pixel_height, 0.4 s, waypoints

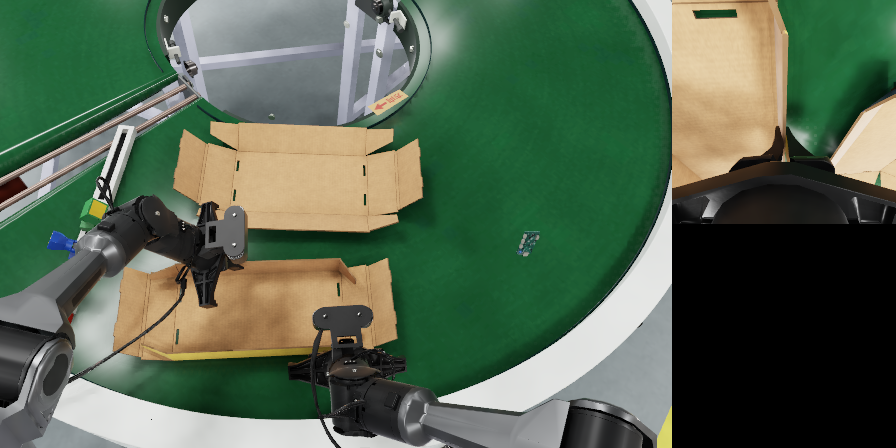R 58 817 218, 1 89 46, -100 4 -7, 58. L -122 810 367, 46 87 14, -7 -12 99, 2. Camera 850, 5 88 48, 100 -5 0

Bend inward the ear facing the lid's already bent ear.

R360358032510522495506 L235276027493507502498
